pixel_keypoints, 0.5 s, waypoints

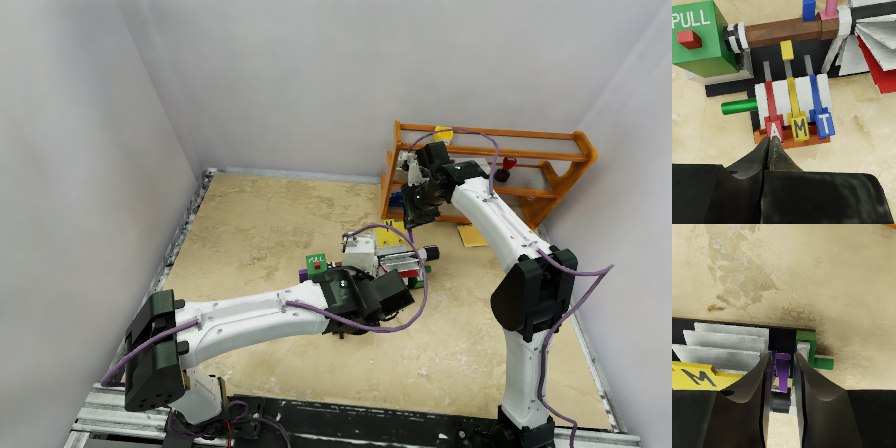R 192 -4 854, -21 21 95, 97 -10 24, 17. L 30 152 705, -2 -16 99, 100 2 2, 0. Camera 819, 2 -62 -79

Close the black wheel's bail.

R595481500567499501578497499
